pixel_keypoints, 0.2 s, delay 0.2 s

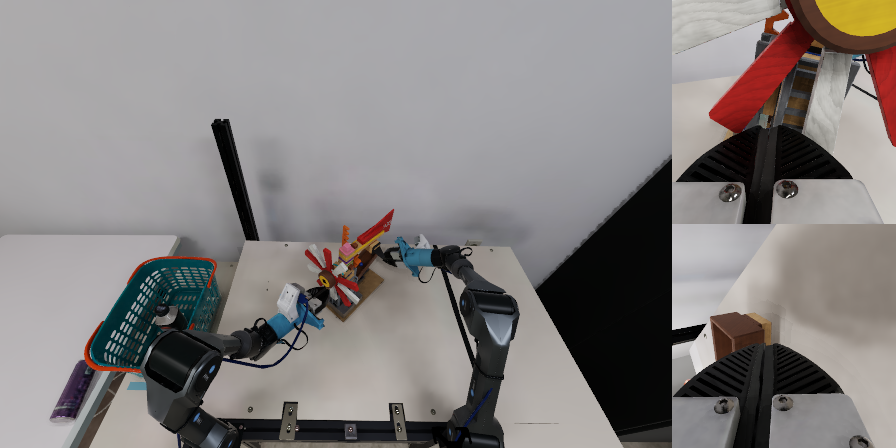R 181 122 1005, -68 8 73, 48 80 36, 0. L -35 207 827, 66 -36 66, 75 33 -58, 0. Camera 853, 3 -70 -71

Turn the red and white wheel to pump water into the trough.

R570542520542539519544546519 L458636500491604499486599499
